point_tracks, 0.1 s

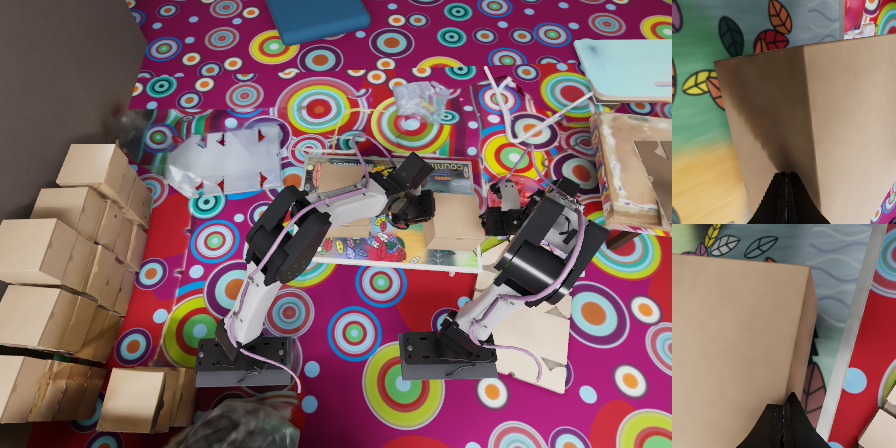R 362 -10 952, -39 -4 92, 92 -3 39, 0. L 224 -19 942, 61 23 76, 79 -16 -59, 0. Camera 919, -2 -46 -89
0: (521.6, 221.8, 0.842)
1: (478.0, 220.2, 0.948)
2: (484.2, 220.0, 0.956)
10: (403.9, 202.8, 0.851)
11: (430.7, 215.4, 0.936)
12: (423.2, 216.8, 0.948)

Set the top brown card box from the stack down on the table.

0: (521.1, 223.8, 0.846)
1: (476.0, 221.8, 0.949)
2: (481.9, 221.8, 0.958)
10: (403.3, 204.7, 0.866)
11: (429.5, 217.2, 0.951)
12: (422.0, 218.4, 0.963)
